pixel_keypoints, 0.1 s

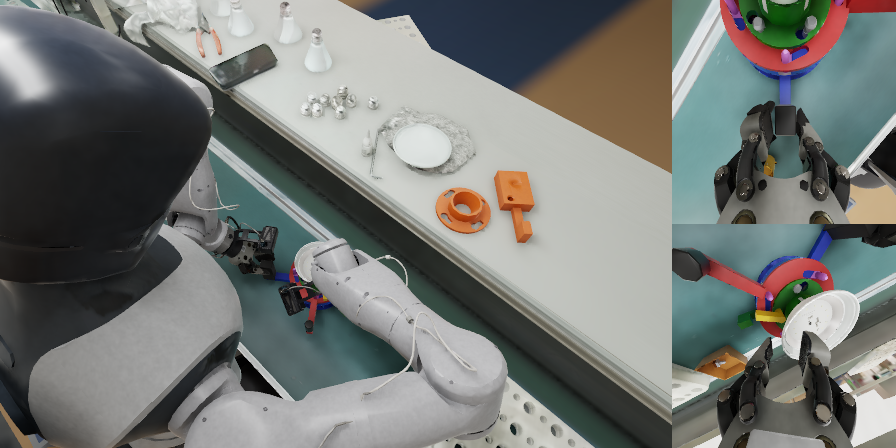R -26 139 990, -13 23 97, -41 -90 16, 37. L -193 119 1089, 61 48 63, -13 85 -52, 26. Camera 1065, 0 -52 -85

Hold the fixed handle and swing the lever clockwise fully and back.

R495576508493595509486571506 L398535500430569506432559494
